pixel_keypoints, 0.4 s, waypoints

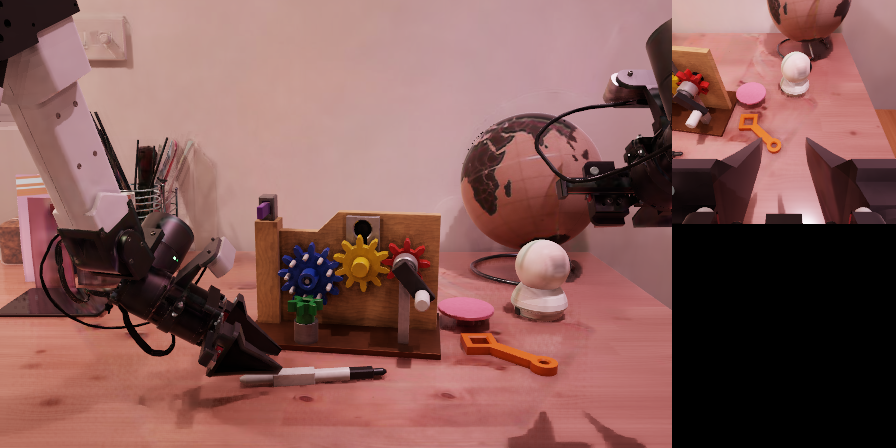R 277 -4 594, 0 36 93, 100 0 0, 37. L -76 156 708, 83 50 23, -10 -27 96, 43. Camera 350, 0 -97 -23

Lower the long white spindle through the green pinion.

R845412500750495500812495500 L343630499437680495438714501
